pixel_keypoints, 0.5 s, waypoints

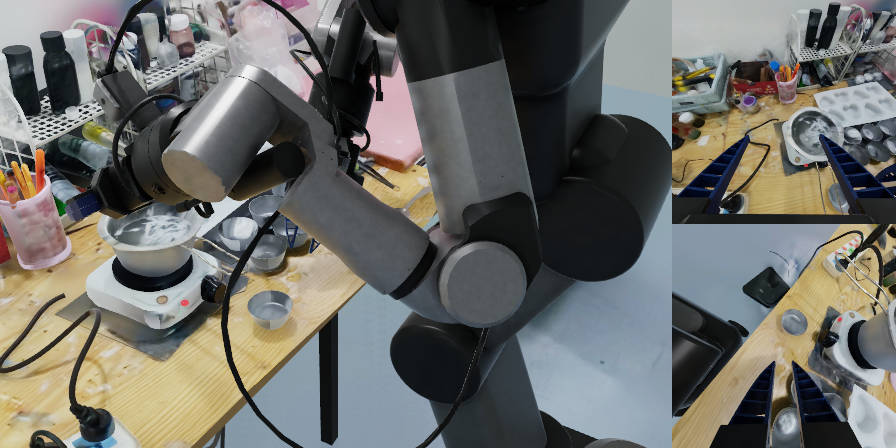R -47 25 1145, -26 97 -4, -95 -26 -15, 24. L -256 -34 949, -58 18 79, 69 -41 60, 102. Camera 746, 0 -82 -58

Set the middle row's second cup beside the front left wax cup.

R503352577496472576466458579
